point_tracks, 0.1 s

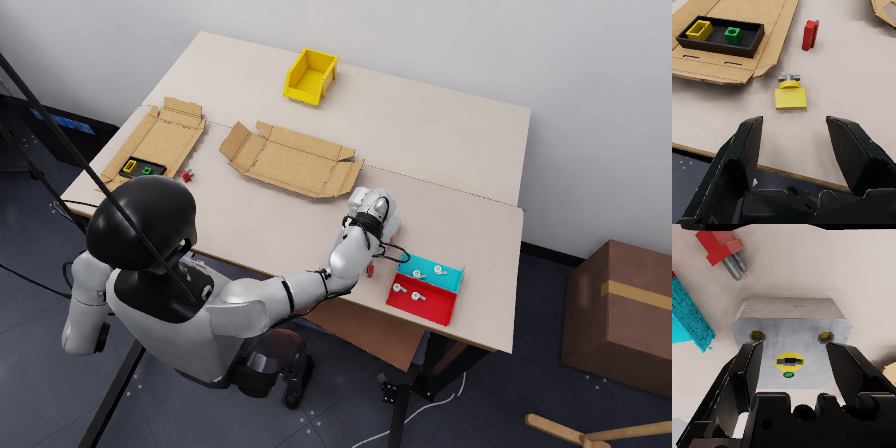R 71 20 1006, 13 32 94, -84 -47 28, 53. L -446 -14 1047, 9 -47 88, 99 9 -6, 51. Camera 937, 0 -50 -86
0: (362.8, 214.9, 0.893)
1: (379.5, 239.8, 0.996)
2: (353.2, 225.0, 1.016)
10: (129.6, 243.3, 0.941)
11: (168.8, 219.7, 1.045)
12: (140.9, 217.2, 1.049)

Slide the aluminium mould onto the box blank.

0: (362.9, 217.4, 0.901)
1: (379.9, 242.3, 1.003)
2: (353.7, 227.6, 1.024)
10: (129.7, 243.3, 0.941)
11: (169.2, 219.7, 1.044)
12: (140.6, 217.1, 1.048)
